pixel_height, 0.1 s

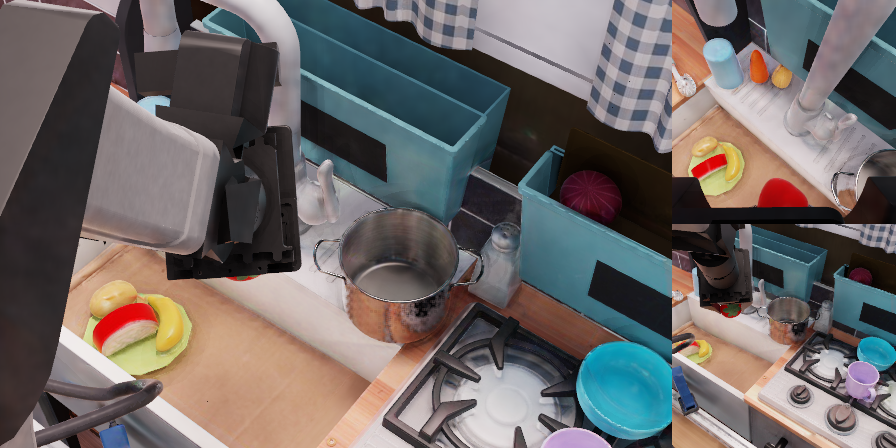R -70 600 463, 1 76 65, 100 -6 5, 41. Camera 673, 0 77 64, 100 0 0

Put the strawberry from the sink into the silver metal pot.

R287258089505543502494
